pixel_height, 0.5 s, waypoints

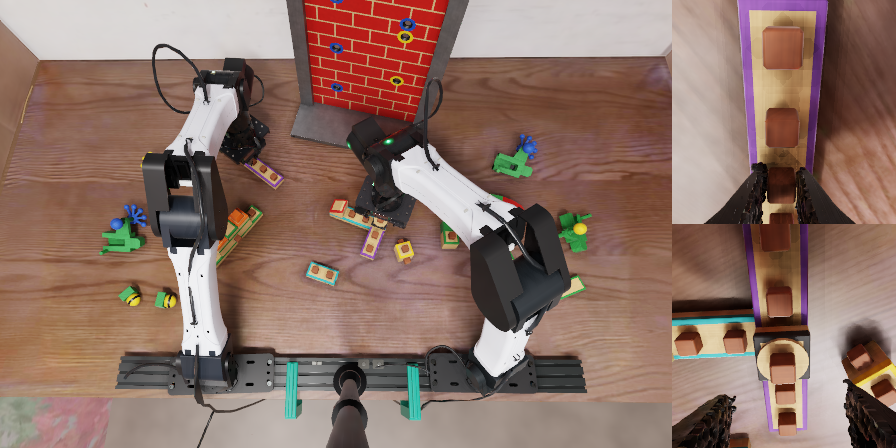R 85 790 299, -1 100 -4, 93 -1 -38, 53. L -203 838 462, -1 100 0, 63 0 78, 13. Camera 873, -1 94 34, 100 1 0

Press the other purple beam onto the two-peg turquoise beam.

R387214091504498500501 L250154048502500500490
